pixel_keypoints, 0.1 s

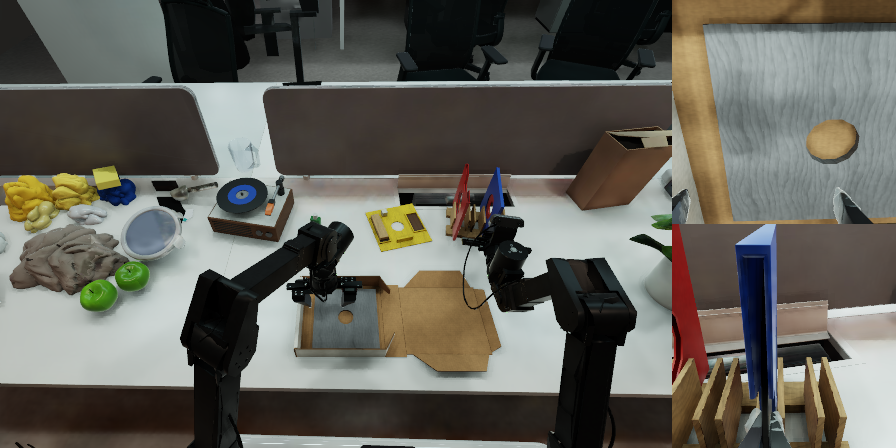R 429 6 953, 22 -66 72, 98 16 -15, 3. L -24 190 828, 3 66 75, 100 -1 -4, 69. Camera 819, -2 -66 -75

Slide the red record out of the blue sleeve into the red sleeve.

R660555493652506493658507495 L486578494507620494473620493
